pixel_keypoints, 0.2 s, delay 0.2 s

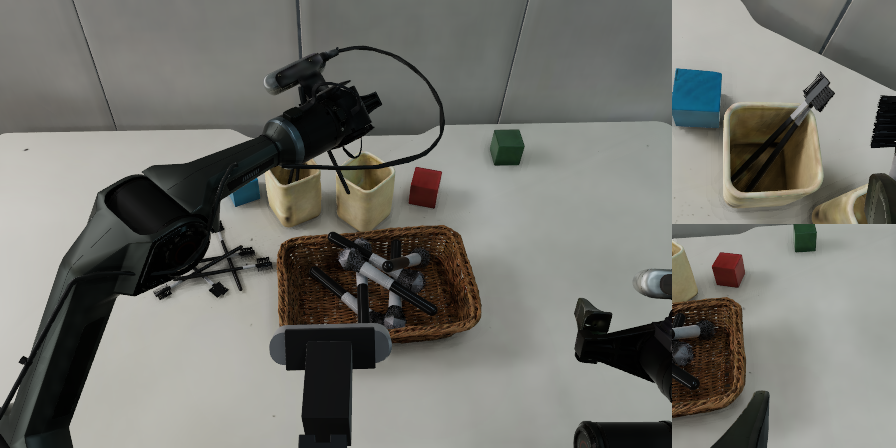R 310 93 645, 2 -31 95, 100 7 0, 101. L -24 -143 935, -14 -8 99, 89 -45 9, 4. Camera 834, 0 -66 -75

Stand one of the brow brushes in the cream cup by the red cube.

R856729500740628500853640500 L532332503528318498516321499
